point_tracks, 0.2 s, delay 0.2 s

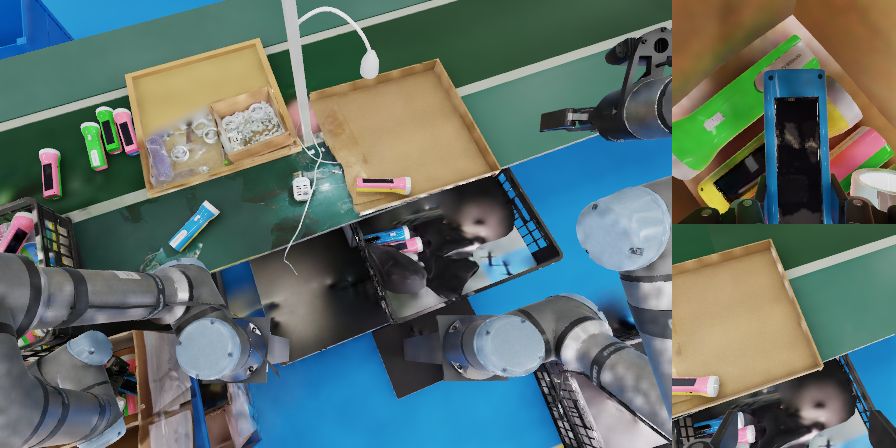R 415 -176 609, 1 -16 99, 100 1 -1, 88. L -577 436 930, 15 40 91, -31 89 -34, 42. Camera 954, -1 -35 -94
0: (621.6, 115.2, 0.490)
1: (536.5, 125.7, 0.609)
2: (596.6, 126.2, 0.609)
10: (90.7, 384.4, 0.821)
11: (120.0, 394.8, 0.919)
12: (131.6, 371.2, 0.940)

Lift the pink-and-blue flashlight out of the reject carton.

10: (88.8, 384.7, 0.816)
11: (122.3, 387.3, 0.921)
12: (126.3, 379.1, 0.928)
